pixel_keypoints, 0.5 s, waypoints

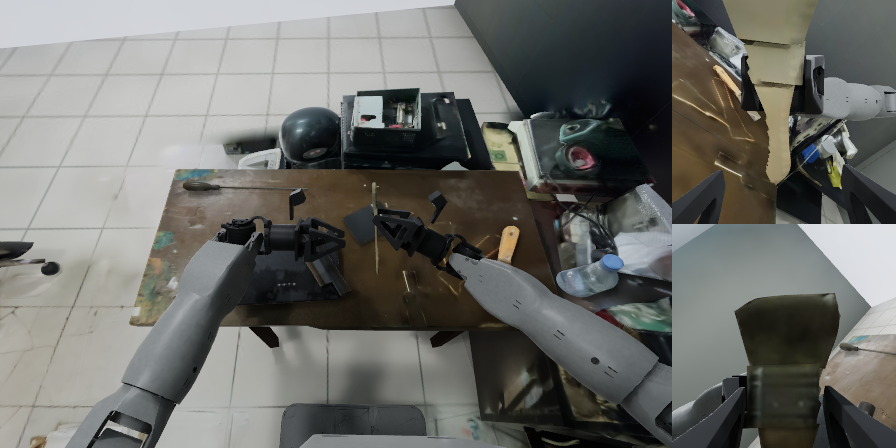R 90 -14 700, -89 -46 -5, 8 -27 96, 49. L 7 31 709, 100 2 0, 0 27 -96, 71. Base. Head 0 60. Camera 799, 0 -49 -87

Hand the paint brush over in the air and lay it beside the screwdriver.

R580528504532490521532486461 L473524499530536490527515500 B500500500 E500501
